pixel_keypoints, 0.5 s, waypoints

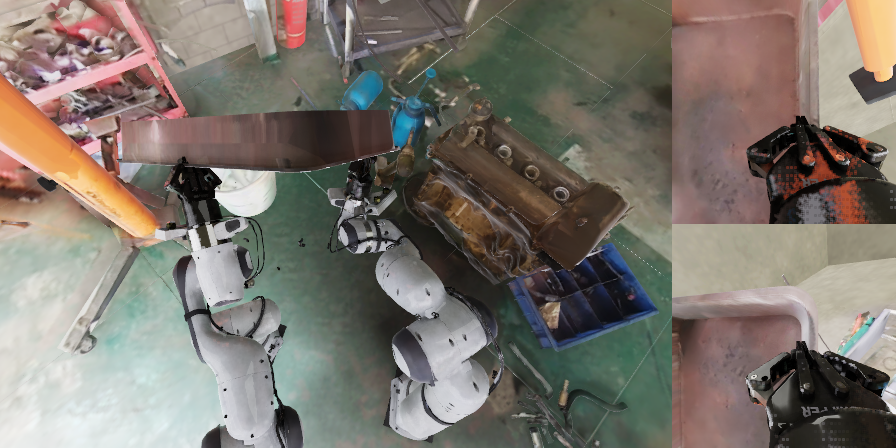R 87 -229 912, 14 -80 -58, 53 -44 72, 5. L -328 -158 734, -27 -96 0, -54 16 -83, 5. Camera 1355, 0 -38 -93

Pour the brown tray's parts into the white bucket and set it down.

R524433498531377500534374493 L365471500347392502355392495
